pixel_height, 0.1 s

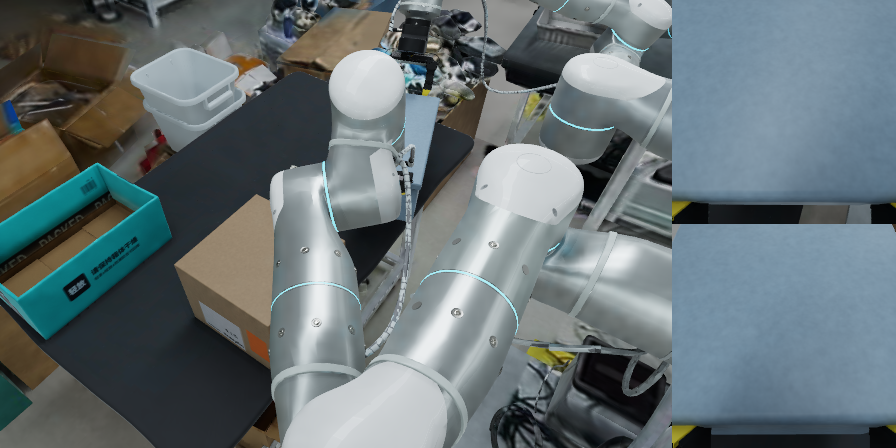R 180 682 1072, -13 87 -48, -97 0 26, 85. L 94 686 734, 13 87 47, 97 -1 -26, 85. Camera 917, 0 74 68, 100 0 0

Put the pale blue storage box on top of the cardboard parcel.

R403095247500499500500 L376184246501500500500
